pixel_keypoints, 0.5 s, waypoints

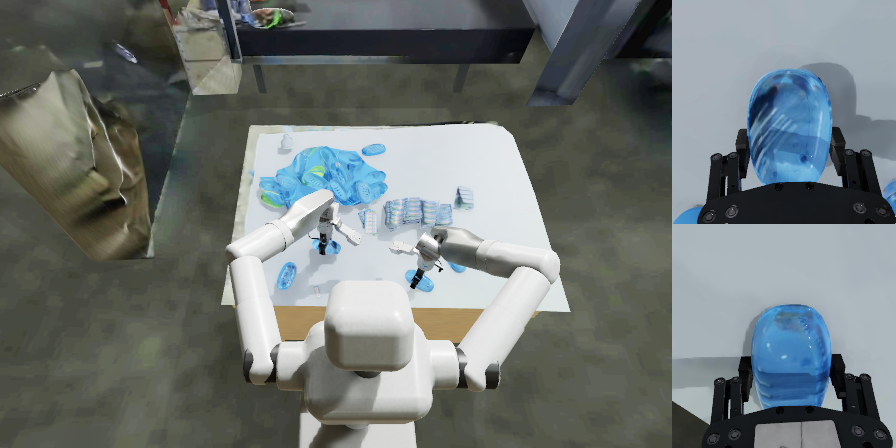R 304 202 1370, 2 51 86, 60 -69 40, 59. L -37 80 1415, 2 51 86, -33 81 -48, 59. Camera 1298, -2 -51 -86

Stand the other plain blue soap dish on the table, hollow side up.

R588561500577592502586572498 L511513491511547493510524491
